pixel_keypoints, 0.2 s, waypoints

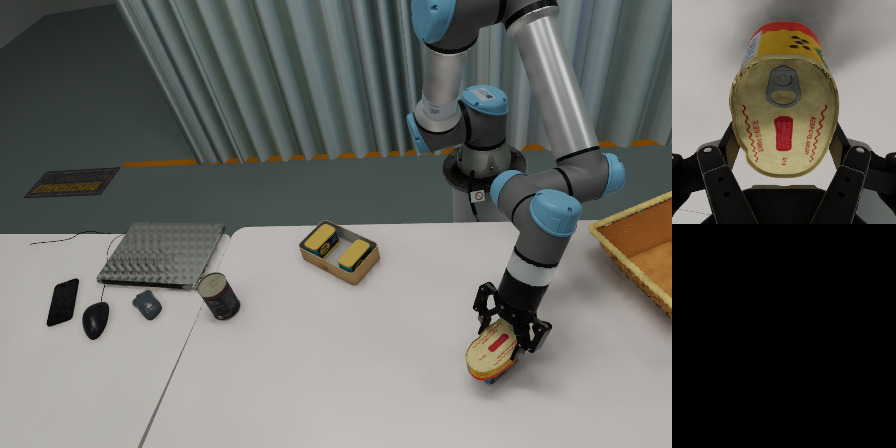R 311 230 926, -14 85 50, 59 48 -65, 73. Camera 954, -20 -69 -70

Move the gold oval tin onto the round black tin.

R680602499648662484670688513
